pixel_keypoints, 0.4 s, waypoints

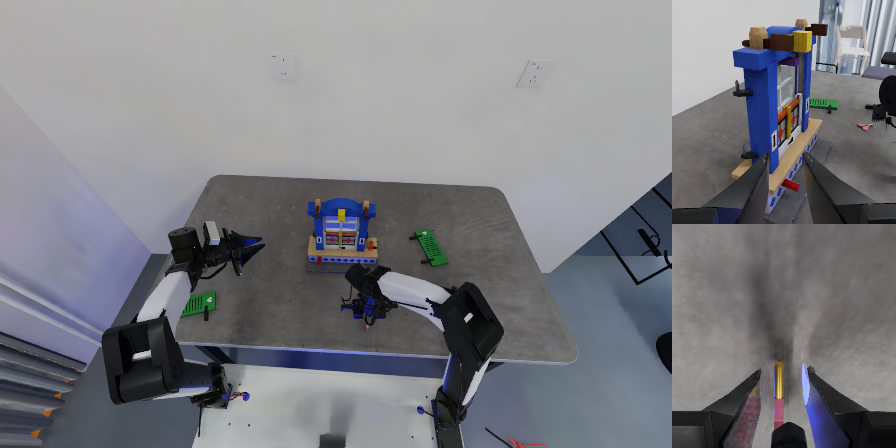R 97 294 879, -2 64 77, 100 -1 3, 25. L -218 54 790, 89 -24 40, 45 68 -58, 21. Camera 890, 1 -64 -77

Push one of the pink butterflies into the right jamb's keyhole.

R535614502528639502534638502 L379547500426539497422519503
